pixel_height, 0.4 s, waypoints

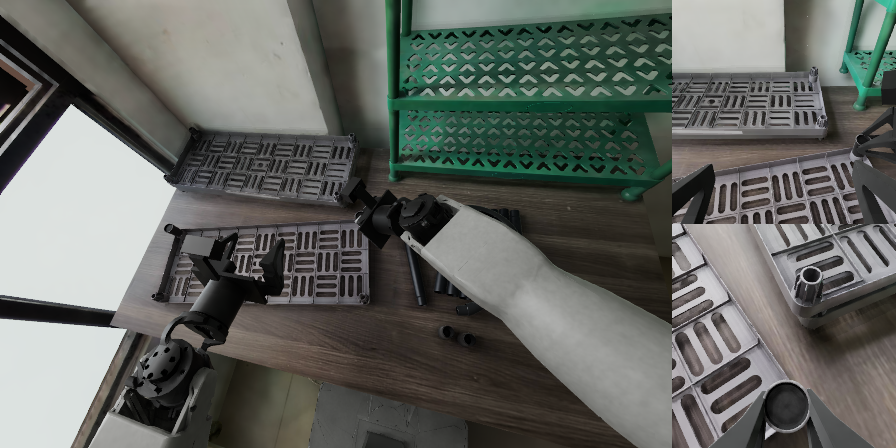R -52 560 268, -56 72 42, 60 -1 80, 25. L -219 397 162, 19 36 91, 98 1 -21, 89. Camera 623, -18 89 41, 98 20 0

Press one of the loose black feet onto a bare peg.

R363220056500500501520
